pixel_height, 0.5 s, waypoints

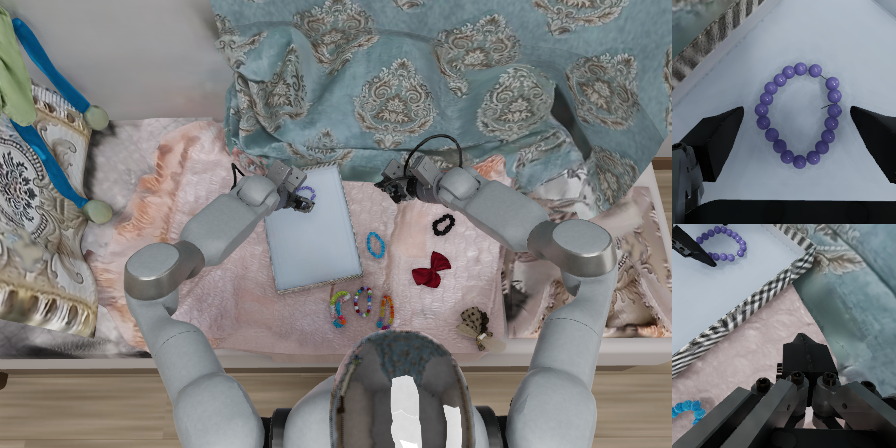R 89 1342 685, -59 71 39, 55 0 84, 0. L -115 1404 684, 29 86 41, 82 0 -58, 81. Camera 1427, -1 92 39, 100 1 0

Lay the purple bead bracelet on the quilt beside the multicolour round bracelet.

R377186086500500500500 L301197019500500501435
